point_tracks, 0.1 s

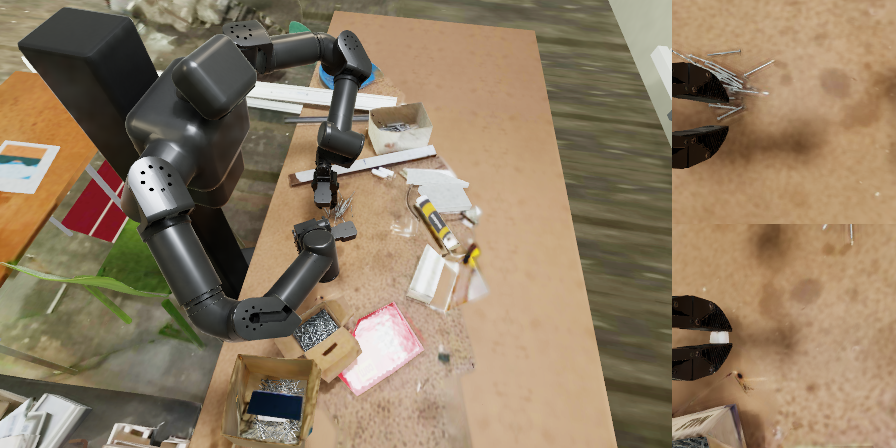R -65 146 1145, 0 53 85, 36 79 -49, 13. L -36 -70 1293, 0 54 84, -100 -3 1, 27. Camera 1126, 0 -53 -85
0: (314.0, 252.4, 1.043)
1: (314.1, 265.2, 1.153)
2: (317.5, 274.1, 1.137)
10: (325.3, 183.8, 1.192)
11: (319.6, 204.5, 1.293)
12: (332.5, 204.9, 1.293)

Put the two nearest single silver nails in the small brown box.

0: (314.0, 252.3, 1.043)
1: (314.8, 267.0, 1.150)
2: (316.9, 272.3, 1.140)
10: (325.6, 185.8, 1.193)
11: (319.9, 206.2, 1.295)
12: (332.9, 206.6, 1.294)
